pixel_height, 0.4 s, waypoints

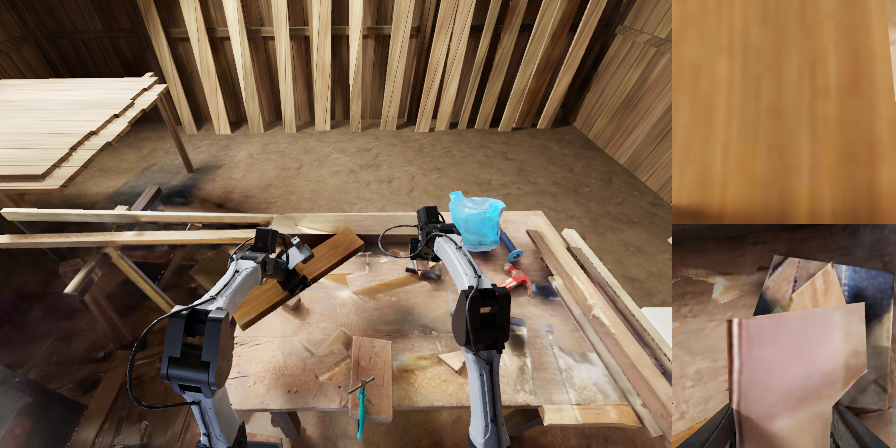R 285 793 637, 10 89 44, 99 -3 -16, 43. L -119 755 535, 48 78 41, 60 5 -80, 85. Camera 899, -1 71 71, 100 1 0

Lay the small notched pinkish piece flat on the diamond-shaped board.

R425254084502498502493 L300274144500501500458
